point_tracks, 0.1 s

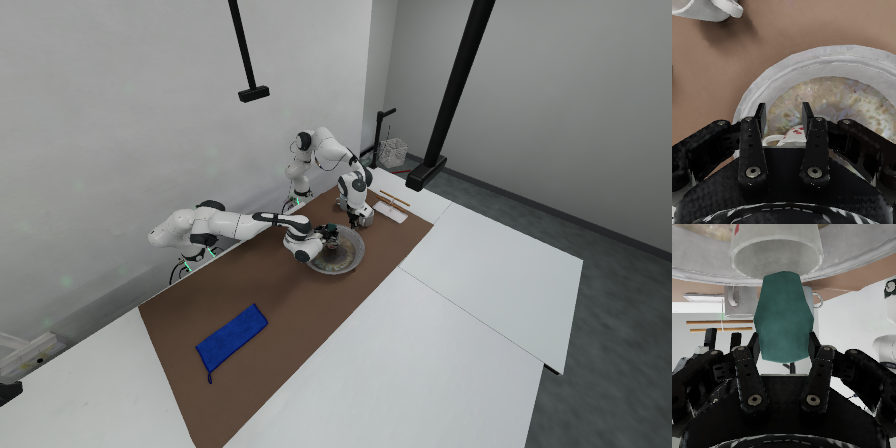R -25 23 1302, 37 -35 86, -91 -34 26, 54. L 93 5 1331, -4 55 84, 20 83 -53, 40. Camera 1127, 0 -69 -72
0: (322.8, 236.3, 1.199)
1: (337.4, 230.2, 1.292)
2: (325.9, 225.8, 1.311)
10: (354.0, 213.0, 1.230)
11: (353.0, 229.2, 1.315)
12: (350.6, 220.7, 1.347)

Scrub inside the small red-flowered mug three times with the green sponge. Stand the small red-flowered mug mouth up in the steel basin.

0: (323.4, 239.0, 1.212)
1: (334.9, 231.5, 1.310)
2: (329.6, 229.5, 1.319)
10: (354.0, 213.0, 1.230)
11: (353.0, 229.2, 1.315)
12: (350.6, 220.7, 1.346)
